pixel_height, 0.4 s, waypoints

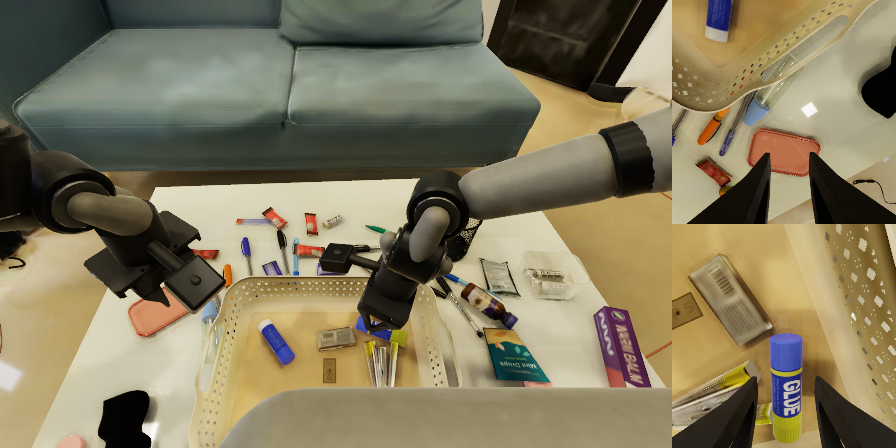R 66 483 259, -20 98 -3, 38 11 92, 36. L -209 372 233, 0 100 -2, -57 -1 -82, 24. Base. Camera 529, 1 72 69, 100 -1 0

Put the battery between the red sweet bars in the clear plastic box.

R370250112513465502494 L172292157500500500501 B500500500
